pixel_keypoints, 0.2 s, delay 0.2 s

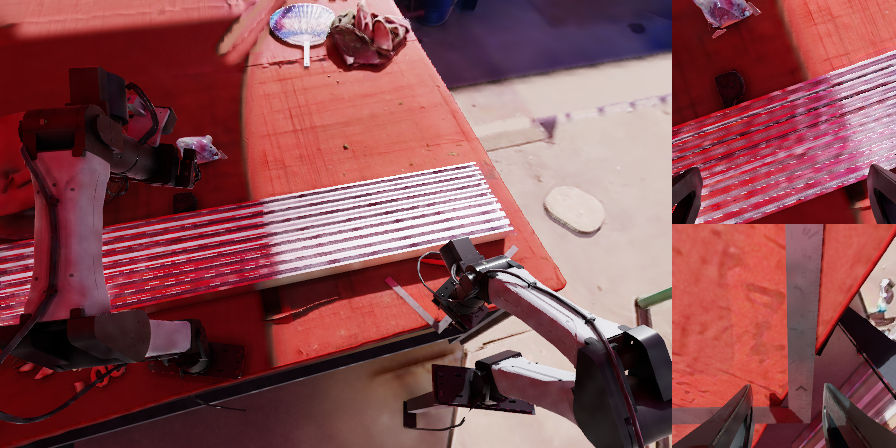R 265 208 824, -2 49 87, 67 66 -35, 43. L -310 -96 654, 4 5 100, 100 8 -5, 98. Camera 839, 2 -50 -87

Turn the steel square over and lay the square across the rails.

R628615512601622511624655506 L295401500
